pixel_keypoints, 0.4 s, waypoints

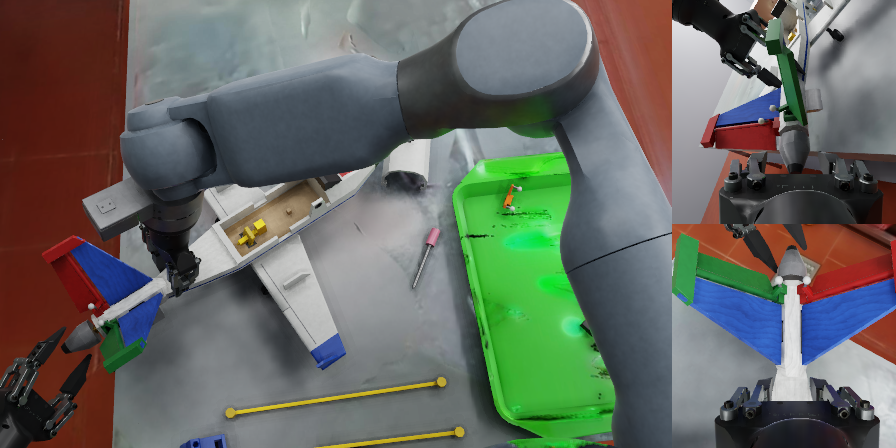R -231 80 868, -21 54 82, -59 -74 33, 40. L -350 164 827, 29 -67 68, 34 74 58, 57. Camera 900, 0 -41 -91

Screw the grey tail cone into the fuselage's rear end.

R335519500345604502327566497 L152767492252717479217643522
